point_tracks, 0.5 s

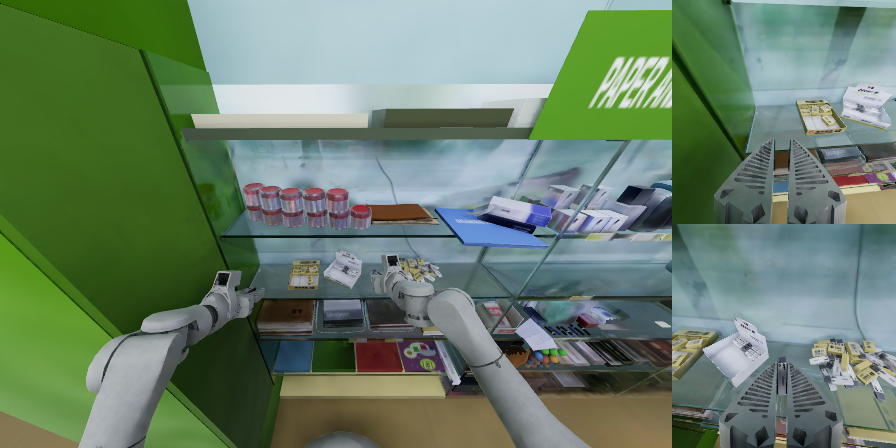R 164 203 758, -7 8 99, 99 -8 8, 15. L -279 237 670, 8 11 99, 100 5 -8, 25. Base. Camera 638, 0 -87 -50
0: (386.6, 280.7, 0.638)
1: (372.3, 274.7, 0.756)
2: (380.8, 273.8, 0.759)
10: (237.7, 300.7, 0.551)
11: (263.8, 291.1, 0.668)
12: (251.8, 290.1, 0.672)
base: (0.000, 0.000, 0.000)

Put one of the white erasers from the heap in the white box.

0: (356.2, 280.4, 0.645)
1: (343.7, 273.4, 0.759)
2: (348.4, 272.4, 0.764)
10: (237.7, 300.7, 0.551)
11: (263.8, 291.1, 0.668)
12: (251.7, 290.2, 0.672)
